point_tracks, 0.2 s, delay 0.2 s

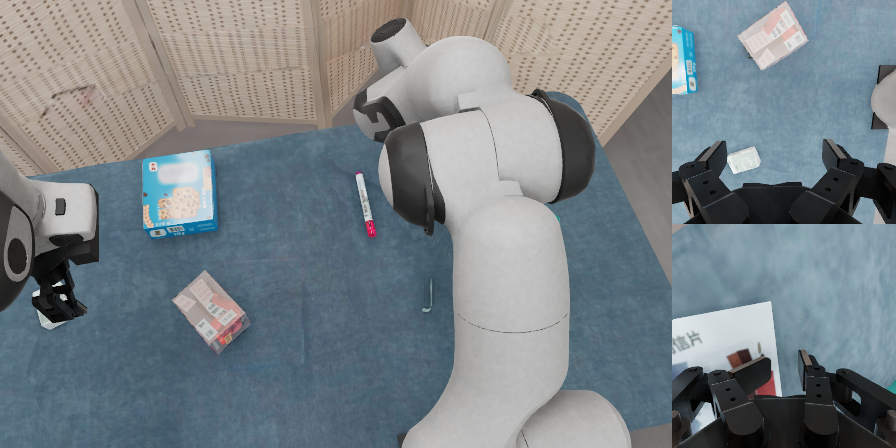R 239 -159 1168, 46 54 71, 79 12 -60, 28. L -354 76 747, 0 45 89, 20 87 -44, 85. Camera 999, 0 -43 -90
0: (428.4, 111.9, 1.082)
1: (437.1, 149.6, 1.182)
2: (457.4, 150.4, 1.153)
10: (35.3, 242.6, 0.640)
11: (78.2, 315.6, 0.723)
12: (79.0, 245.4, 0.770)

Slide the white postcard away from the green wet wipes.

0: (432.7, 99.9, 1.051)
1: (439.5, 139.3, 1.152)
2: (460.6, 140.3, 1.125)
10: (83.9, 227.7, 0.670)
11: (126.5, 295.6, 0.755)
12: (119.3, 238.6, 0.797)
